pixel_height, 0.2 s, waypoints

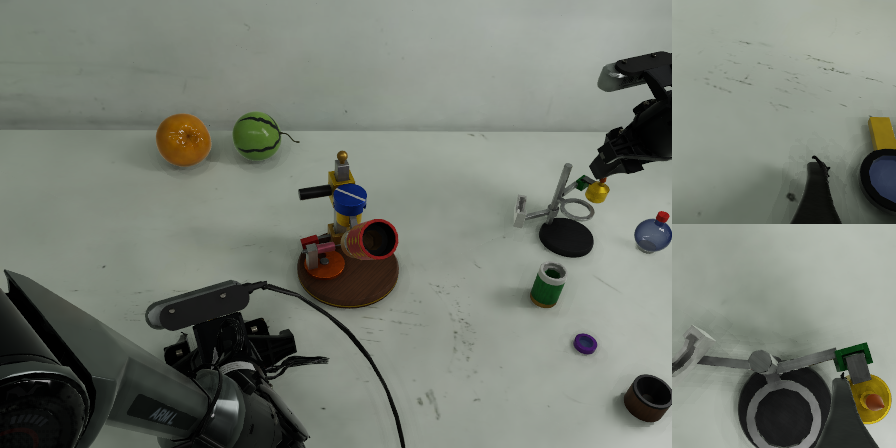R 352 419 579, -23 86 45, 90 1 44, 33. L -130 513 377, -34 50 80, 92 1 39, 53. Camera 527, 1 67 74, 100 -1 0

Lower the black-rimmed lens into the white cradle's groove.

R611164108500500500499 L217332010500501498499
